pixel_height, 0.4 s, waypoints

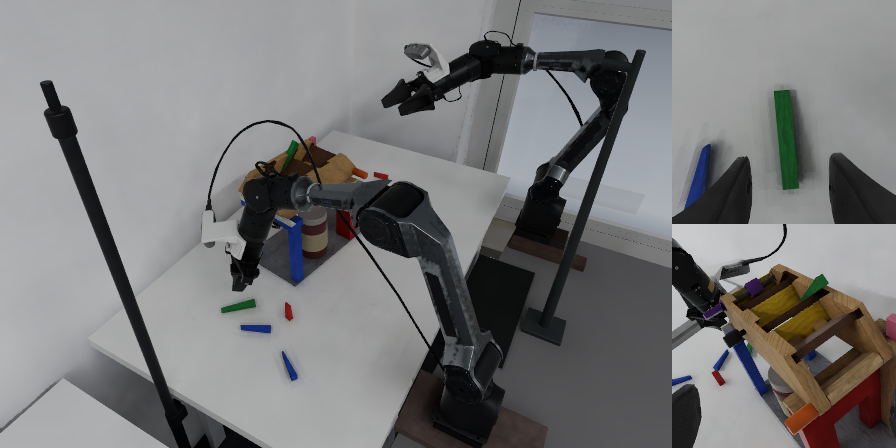R 132 449 965, -88 33 -35, -27 26 93, 88. L -194 686 672, -33 94 -3, -19 -4 98, 34. Camera 775, 0 63 78, 100 0 0

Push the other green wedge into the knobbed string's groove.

R395108319498499498501 L240284072496494497499
